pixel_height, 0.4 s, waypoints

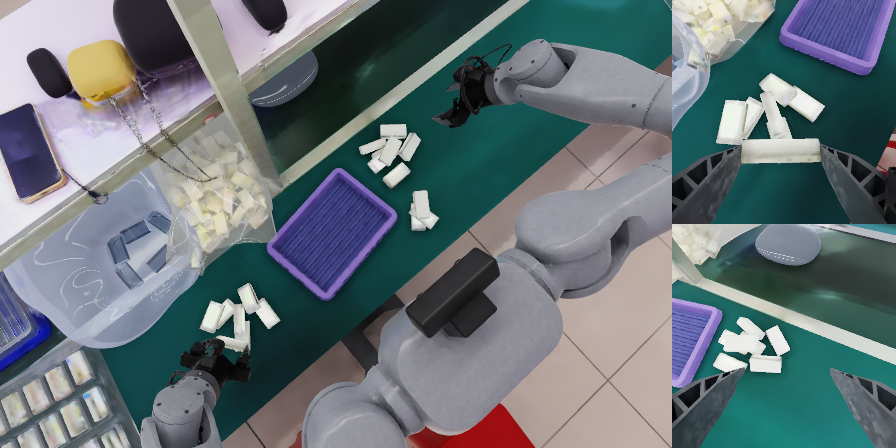R 252 898 504, -48 84 24, 46 1 89, 82. L -231 980 -43, 11 88 46, 97 0 -23, 68. Camera 1089, 0 97 23, 100 0 0

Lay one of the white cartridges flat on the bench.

L232372075461532517490
